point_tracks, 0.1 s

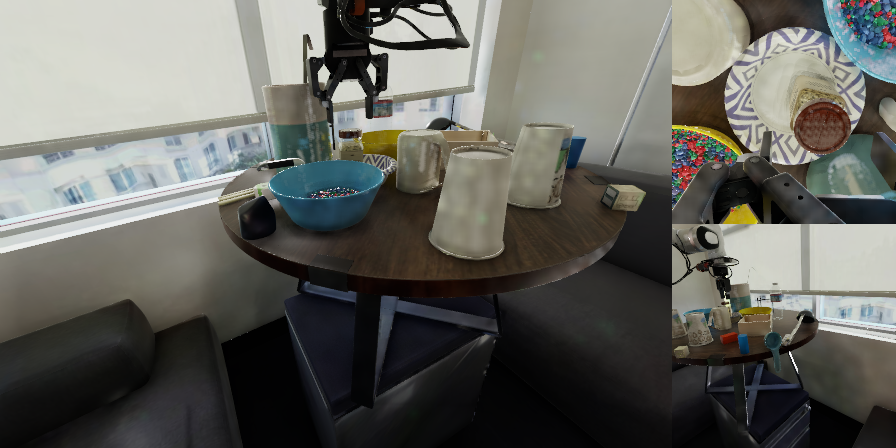R 27 -197 505, 7 88 47, -95 20 -25, 74. Camera 196, -7 -88 -47
0: (347.2, 41.4, 0.449)
1: (373.3, 115.8, 0.517)
2: (326.1, 121.1, 0.494)

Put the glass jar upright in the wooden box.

0: (346.8, 42.1, 0.449)
1: (373.4, 116.2, 0.516)
2: (326.3, 122.0, 0.493)
